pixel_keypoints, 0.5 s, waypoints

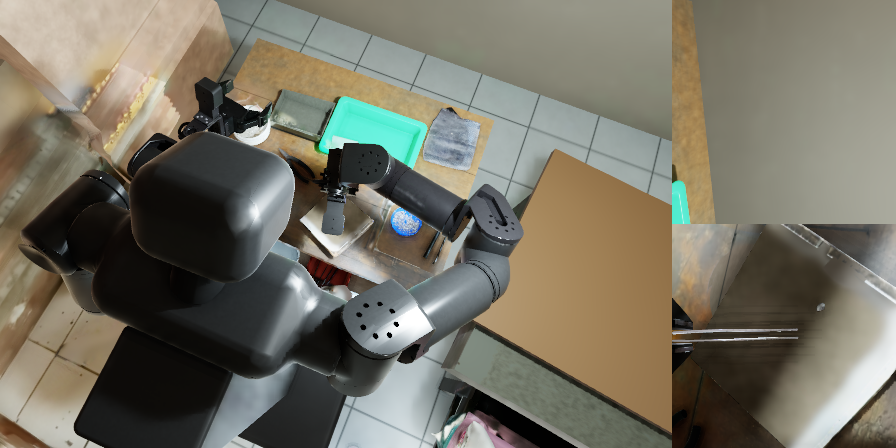R 11 -92 1108, 2 7 100, -99 -14 3, 9. L -193 -318 1029, 53 -70 48, 84 52 -17, 107. Camera 1112, 0 -29 -96

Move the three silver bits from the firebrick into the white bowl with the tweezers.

R508442505513452505504452504
